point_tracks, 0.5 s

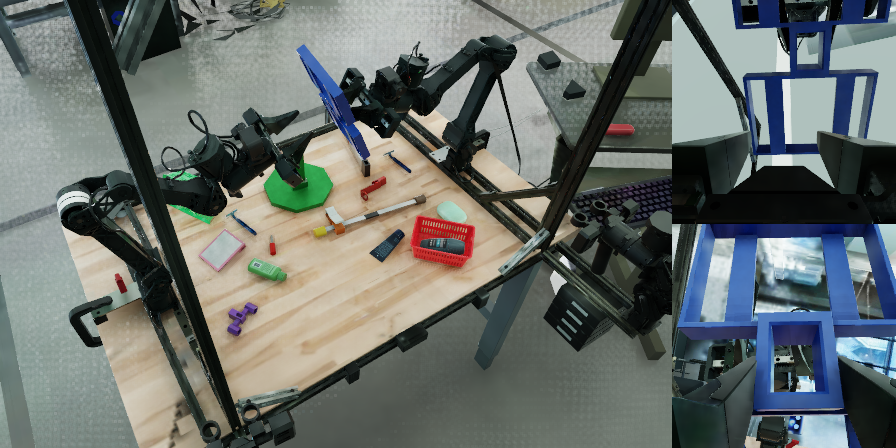R 18 -259 1103, -76 19 -62, -53 -74 42, 42. L -70 -200 1033, 80 -59 -13, -51 -78 38, 56. Camera 1036, 0 -67 -74
0: (383.2, 102.2, 1.178)
1: (352.2, 113.8, 1.090)
2: (336.9, 95.5, 1.116)
10: (255.3, 160.9, 1.048)
11: (292.5, 112.4, 1.047)
12: (310.6, 138.7, 1.019)

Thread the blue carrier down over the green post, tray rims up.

0: (375.4, 101.8, 1.210)
1: (335.4, 116.2, 1.153)
2: (330.8, 110.9, 1.162)
10: (217.6, 178.3, 1.028)
11: (258.3, 131.3, 1.032)
12: (274.9, 159.4, 1.005)
